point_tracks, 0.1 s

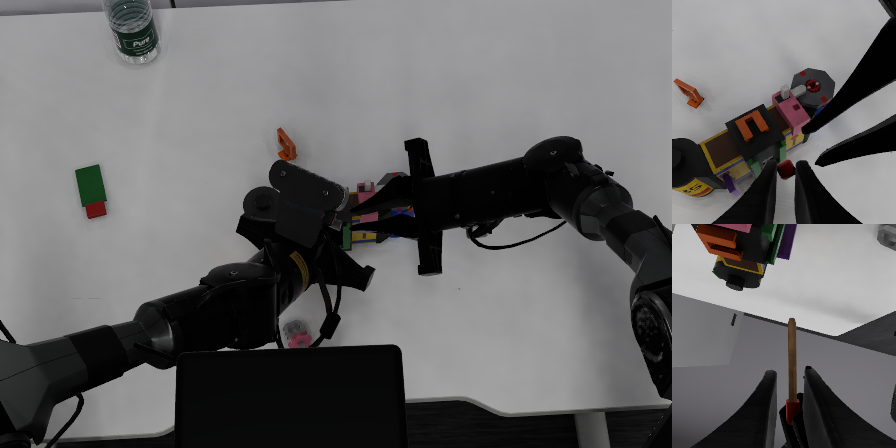R 32 -6 1098, -86 17 48, 9 98 -19, 14. L -8 4 1076, 32 -31 90, 90 41 -18, 9. Camera 1144, 0 -45 -89
0: (467.0, 198.2, 1.040)
1: (363.8, 203.7, 1.101)
2: (366.8, 233.9, 1.094)
10: (287.7, 266.4, 0.968)
11: (340.2, 233.3, 1.073)
12: (316.1, 222.3, 1.078)

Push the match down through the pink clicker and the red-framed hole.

0: (478.3, 197.6, 1.033)
1: (373.6, 203.7, 1.093)
2: (376.8, 233.7, 1.086)
10: (287.7, 266.4, 0.968)
11: (336.5, 231.6, 1.074)
12: (319.8, 224.0, 1.077)
